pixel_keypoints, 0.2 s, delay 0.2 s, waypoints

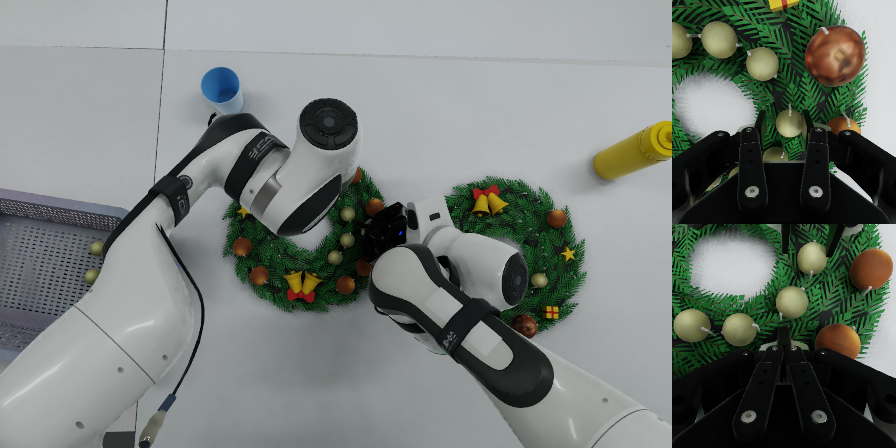R 52 5 845, -54 -19 82, 50 -85 13, 0. L -15 -62 837, -2 16 99, 58 -80 14, 37. Camera 867, 1 -15 -99

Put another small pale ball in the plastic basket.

R566524519524514518530497519 L498433519505441515490471517
